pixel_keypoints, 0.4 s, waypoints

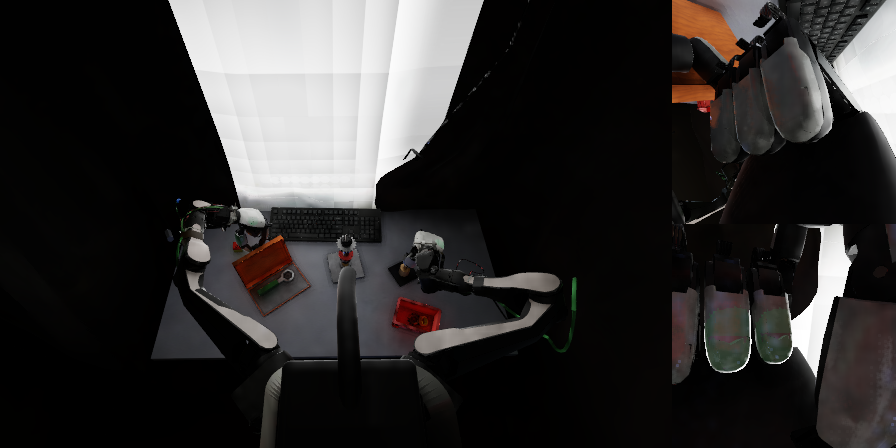R 256 115 1175, -58 14 80, -51 71 -49, 30, tips 37 97 76, 40 45 84, 18 74 8, 34 71 -5, 48 69 -18. L -292 84 1231, 29 93 22, 80 -36 48, 26, tips 30 -95 88, 32 -46 95, 16 -73 20, 28 -76 2, 48 -71 -4. Camera 1170, 0 -55 -83

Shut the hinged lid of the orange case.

R600547500574544498570555505t500501500i500500500 L408489500424532498416538502m500500500
